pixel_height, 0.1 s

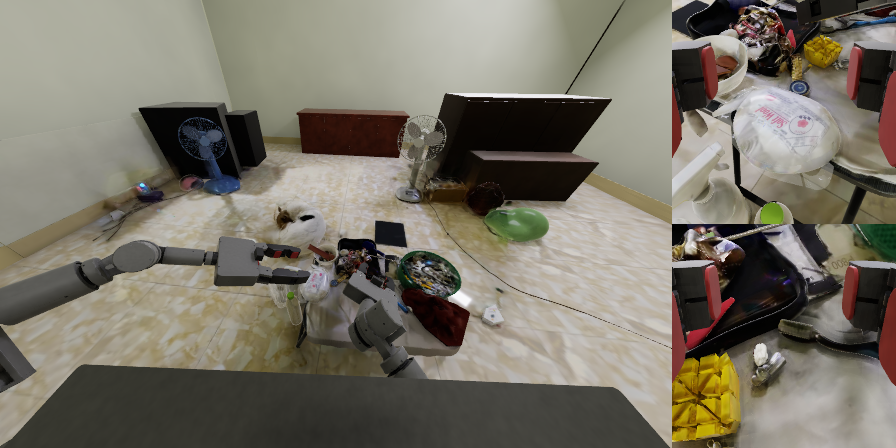R 188 713 532, 29 55 78, 85 23 -48, 106. L -137 587 487, 80 50 34, 37 4 -93, 106. Base. Camera 760, 0 62 79, 100 -1 0

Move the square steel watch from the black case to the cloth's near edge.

R375274049501508500501 L300264173 B500500500
